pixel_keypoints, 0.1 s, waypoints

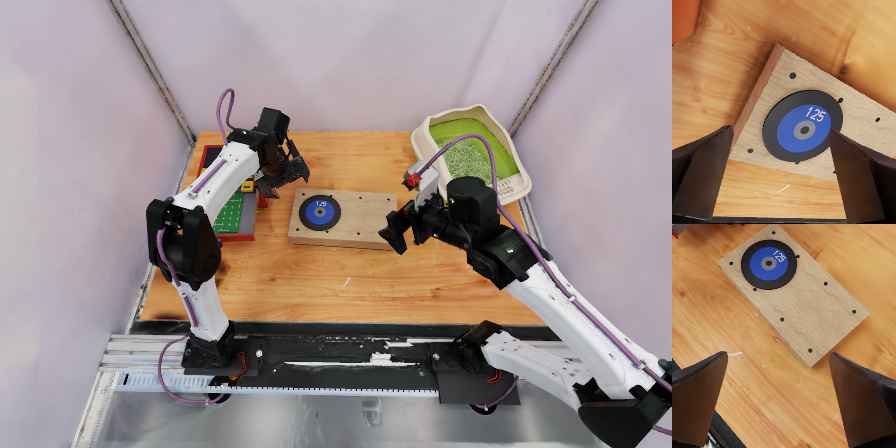R 133 -12 691, -62 -32 72, 72 -61 35, 87. L -127 -106 878, 8 8 99, 87 -49 -3, 85. Camera 854, -2 -50 -86

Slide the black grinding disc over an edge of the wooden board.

R608522502543516500577470502 L454426515482434515443453512
